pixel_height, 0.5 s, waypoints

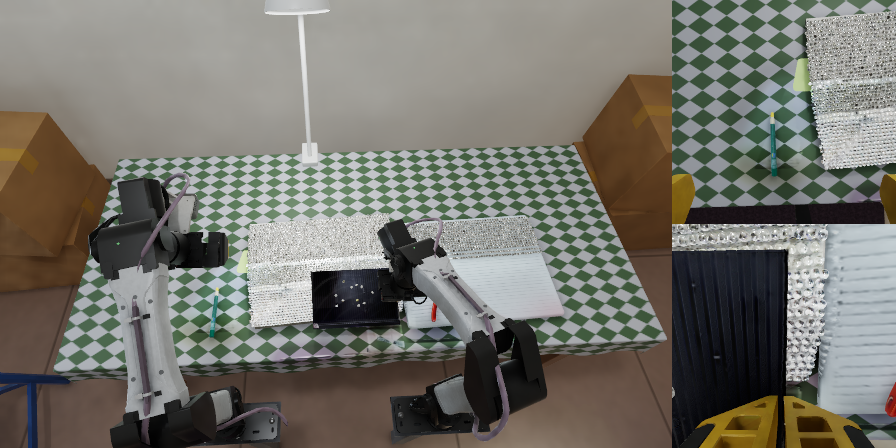R 146 891 361, -2 99 12, 100 1 7, 2. L -275 682 365, 0 89 45, 100 -1 1, 94. Camera 981, 0 85 53, 100 0 0

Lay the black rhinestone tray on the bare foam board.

R480281104500496500498 L192249299
